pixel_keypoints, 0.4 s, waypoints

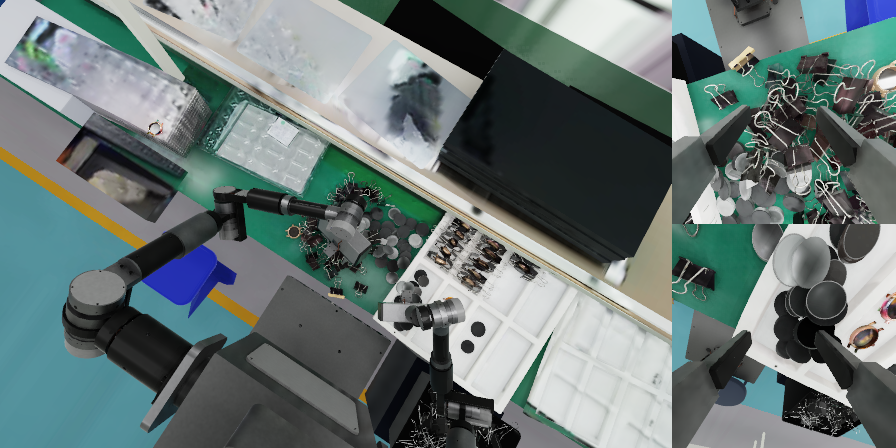R 189 245 1072, 2 17 99, 100 4 -2, 55. L 3 84 1087, -13 44 89, -68 -69 24, 55. Camera 1190, -1 -17 -99

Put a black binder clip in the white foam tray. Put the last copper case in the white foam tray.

R542606508524598509551612506 L474500504466492509472534512
